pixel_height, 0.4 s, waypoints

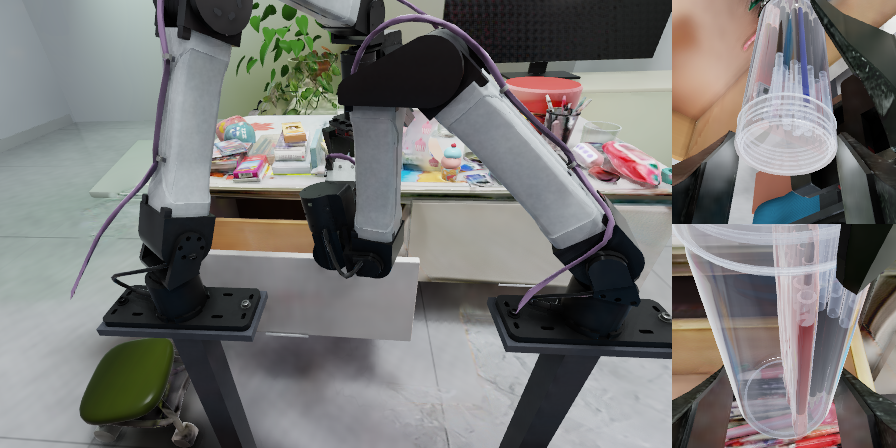R 11 363 599, 16 5 99, 99 -1 -16, 54. L 10 262 602, 4 100 4, 57 1 -82, 54. Camera 819, -2 54 84, 100 4 0

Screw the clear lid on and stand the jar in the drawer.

R347215457500499500518 L347168558500500500487
